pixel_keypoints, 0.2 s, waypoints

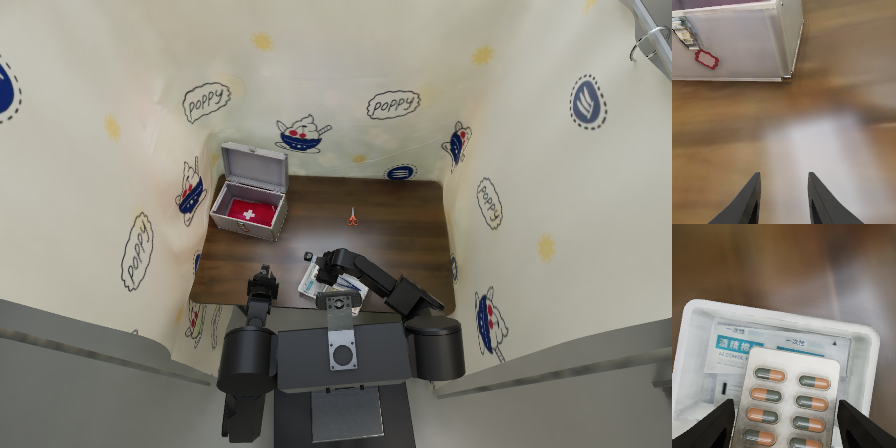R -50 181 1300, -40 36 84, 27 -83 48, 61. L -249 179 1269, -4 -49 87, 98 15 13, 29. Camera 1296, 0 -48 -88

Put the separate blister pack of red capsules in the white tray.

R497555498482581501487555496 L426608500439576501422573500
